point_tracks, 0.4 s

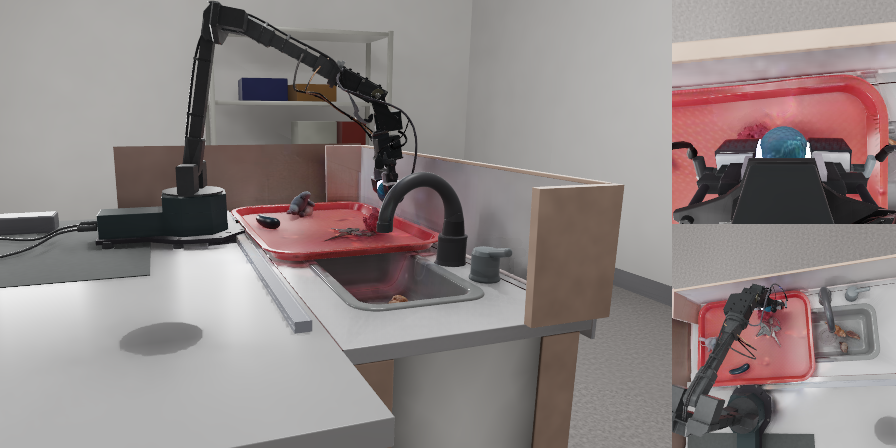R 91 -56 941, 16 96 24, 25 20 -95, 31. Camera 221, 1 -98 -20
0: (378.7, 123.5, 0.912)
1: (383.2, 190.0, 0.965)
2: (393.2, 194.2, 0.917)

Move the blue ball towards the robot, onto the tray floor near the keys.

0: (352.7, 119.1, 0.886)
1: (356.4, 188.5, 0.935)
2: (363.7, 192.2, 0.893)
